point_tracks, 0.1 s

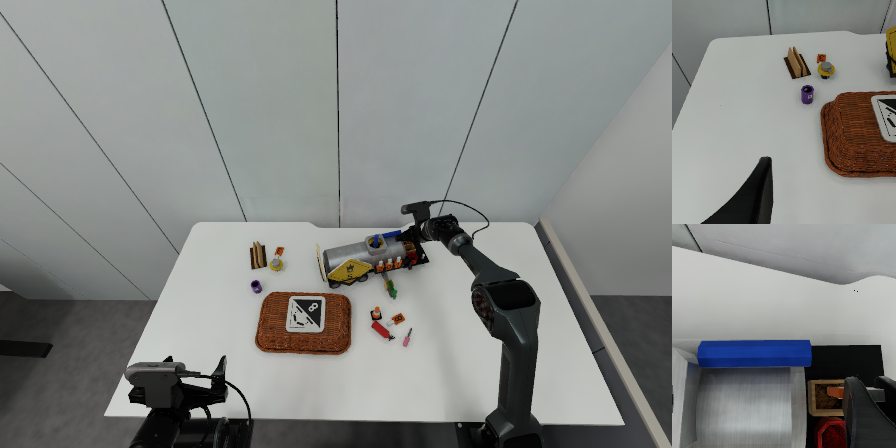R 251 33 1003, -12 11 99, 97 -20 14, 9. L -278 276 612, -2 -34 94, 100 1 2, 100. Camera 955, -2 -63 -77
0: (428.3, 231.1, 0.885)
1: (408.8, 235.1, 1.001)
2: (417.3, 233.3, 1.005)
10: (165.4, 419.9, 0.499)
11: (226.2, 363.3, 0.613)
12: (165.1, 363.4, 0.610)

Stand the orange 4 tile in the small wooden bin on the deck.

0: (427.5, 233.8, 0.894)
1: (409.9, 237.5, 1.011)
2: (415.6, 236.2, 1.014)
10: (165.4, 419.8, 0.499)
11: (226.2, 363.3, 0.613)
12: (165.2, 363.3, 0.610)
